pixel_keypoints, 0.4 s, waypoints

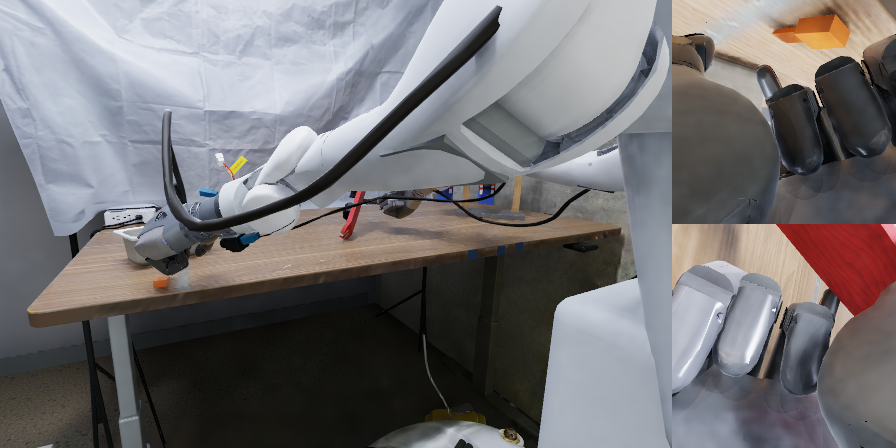R 78 -85 1021, -99 12 -1, -7 -67 -74, 49, tips -75 -136 221, -74 -198 222, -31 -144 124, -10 -148 122, 4 -150 111. L -270 58 641, -15 62 77, -95 11 -28, 34, tips -53 139 227, -50 183 227, -23 143 133, -3 147 129, 11 154 117. Camera 228, 0 -98 -20

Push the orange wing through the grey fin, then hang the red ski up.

R568449500527461484527451517t500500500i500500500 L309518432307583440345578442t500500500i500500500m500500500
